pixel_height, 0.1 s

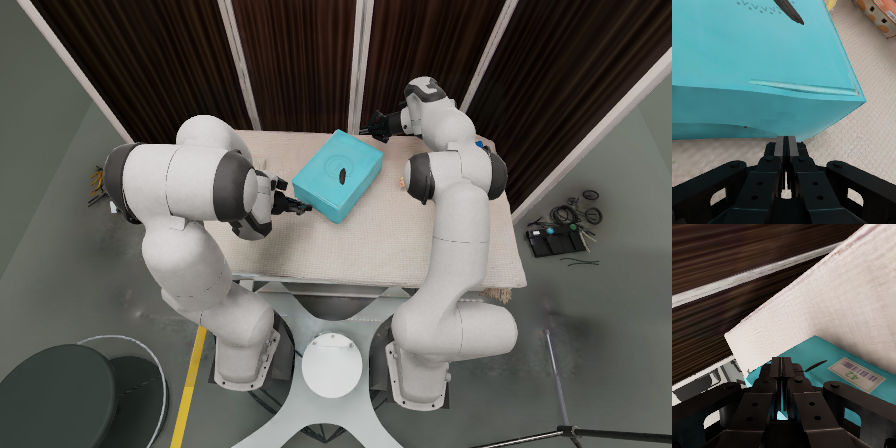R 127 998 922, -84 50 19, 39 81 -44, 2. L -76 1009 597, 74 63 25, 60 -44 -67, 1. Camera 1106, 2 88 47, 100 -2 0

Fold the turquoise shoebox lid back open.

R363134100501500500498 L308207088500500500499
